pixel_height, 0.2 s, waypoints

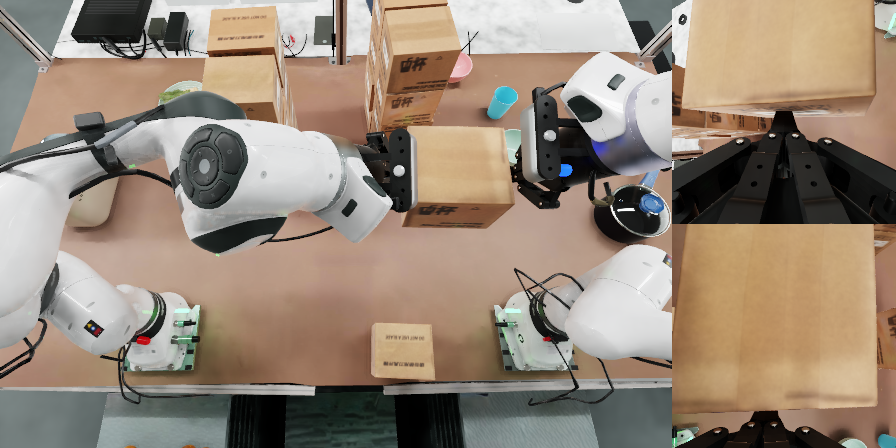R 268 480 261, -21 95 24, -1 -25 97, 0. L 94 491 272, 57 73 37, 1 45 -89, 1. Camera 1025, -1 93 36, 100 1 0

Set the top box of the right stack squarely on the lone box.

R499189538501501507500 L408186540501503496499
